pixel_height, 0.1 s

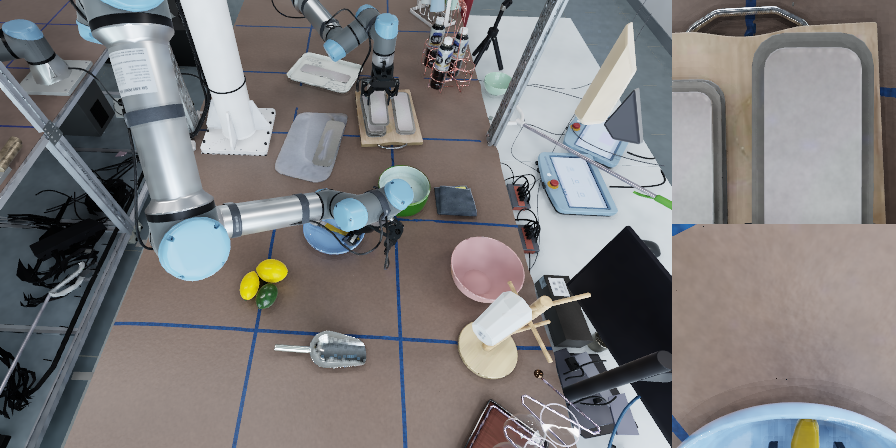R 41 980 628, -37 91 19, -45 0 -89, 40. L 164 926 1210, -1 100 0, -100 -1 1, 75. Camera 1007, 0 83 56, 100 0 0

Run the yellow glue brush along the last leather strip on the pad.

R349235027500500500499 L383100084500498499498
